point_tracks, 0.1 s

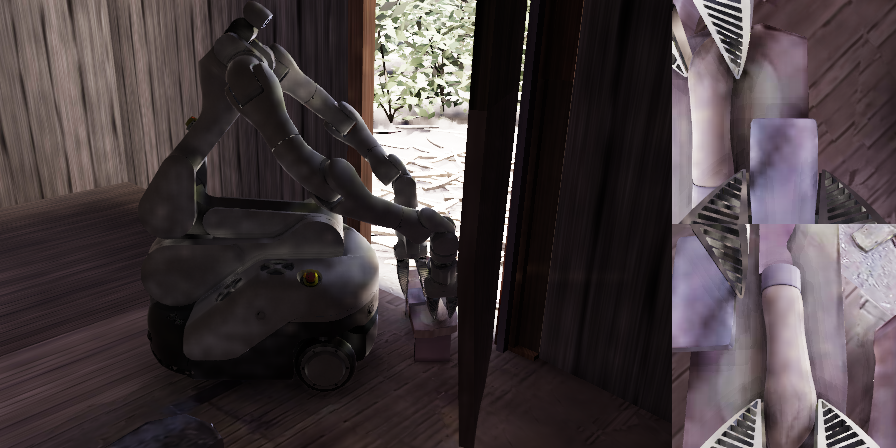R 311 263 1848, 11 70 70, 99 -9 -6, 36. L 244 211 1938, 12 97 20, -99 12 3, 51. Base. Camera 914, 0 -94 -34
0: (442.5, 287.6, 1.763)
1: (432.3, 314.2, 1.849)
2: (451.6, 312.7, 1.846)
10: (411.3, 255.1, 1.913)
11: (403.7, 293.9, 1.939)
12: (426.6, 291.2, 1.937)
base: (0.000, 0.000, 0.000)

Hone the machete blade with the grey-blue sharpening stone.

0: (442.5, 287.6, 1.763)
1: (434.0, 314.1, 1.849)
2: (450.0, 312.9, 1.846)
10: (411.3, 256.6, 1.914)
11: (404.3, 295.2, 1.940)
12: (425.9, 292.7, 1.939)
base: (0.000, 0.000, -0.001)
